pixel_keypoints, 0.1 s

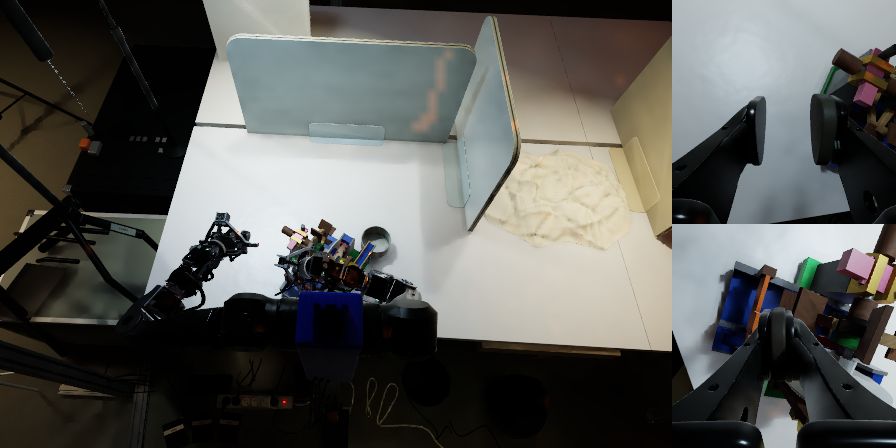R -108 127 1174, -40 11 91, 22 -95 22, 0. L -273 34 1164, 21 -24 95, 98 4 -21, 31. Camera 1278, 1 -48 -88

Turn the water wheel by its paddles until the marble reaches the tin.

R490530492471539489473530491 L385536500412518501398517499
